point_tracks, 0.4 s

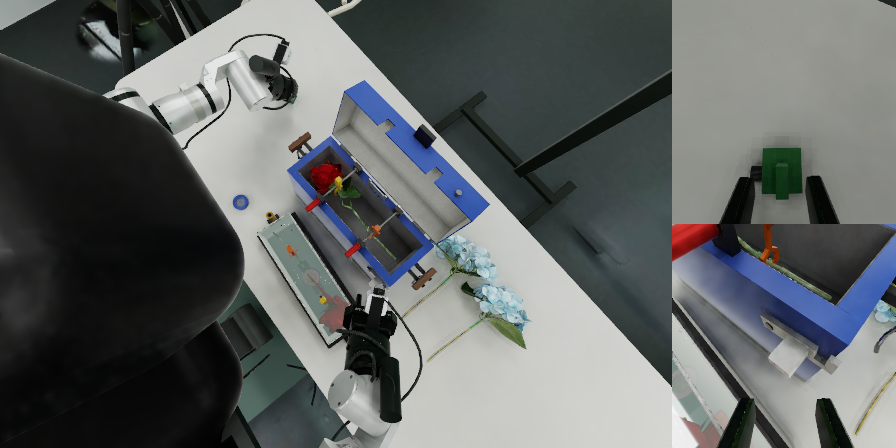R 81 185 733, 12 -53 84, 99 17 -4, 43. L -155 -410 939, 22 -34 92, 93 37 -9, 36. Camera 894, 0 -22 -98
0: (368.4, 346.9, 0.632)
1: (357.1, 300.6, 0.734)
2: (383.5, 305.3, 0.731)
10: (267.7, 85.0, 0.829)
11: (293.0, 90.9, 0.936)
12: (276.1, 84.8, 0.941)

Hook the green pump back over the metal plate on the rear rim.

0: (368.4, 346.8, 0.632)
1: (356.9, 300.5, 0.734)
2: (383.8, 305.3, 0.731)
10: (269.8, 89.3, 0.848)
11: (294.1, 94.5, 0.956)
12: (277.9, 88.6, 0.960)
